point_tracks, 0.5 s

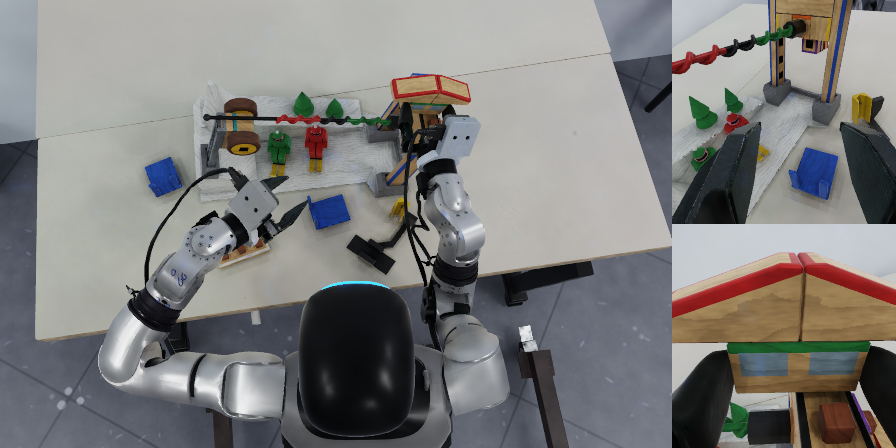R 139 -185 894, -14 -94 31, 95 -3 32, 63. L -66 -47 871, 71 -51 49, 63 77 -11, 44. Camera 1013, 0 -31 -95
0: (440.8, 175.6, 0.856)
1: (401.1, 104.1, 0.880)
2: (449.1, 105.9, 0.907)
10: (228.7, 233.7, 0.812)
11: (305.4, 209.1, 0.868)
12: (279.1, 176.7, 0.875)

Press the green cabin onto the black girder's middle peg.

0: (436.0, 177.6, 0.866)
1: (401.6, 108.8, 0.900)
2: (441.2, 111.4, 0.921)
10: (228.7, 233.7, 0.812)
11: (305.7, 209.4, 0.868)
12: (278.8, 176.4, 0.875)
